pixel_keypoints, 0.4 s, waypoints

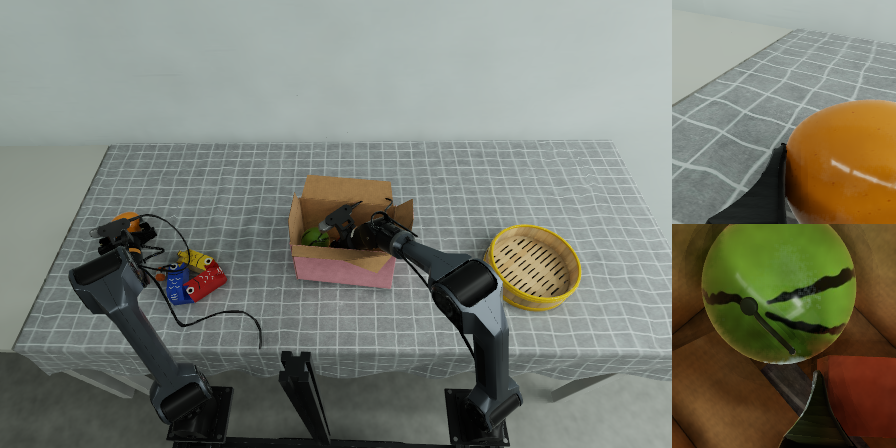R 12 59 1049, -31 16 94, 77 -53 35, 35. L -581 8 1097, -43 -54 73, 89 -38 24, 77. Camera 939, -2 -57 -82

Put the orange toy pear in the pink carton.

R521525500495544497514523502 L293533485306487485277509492
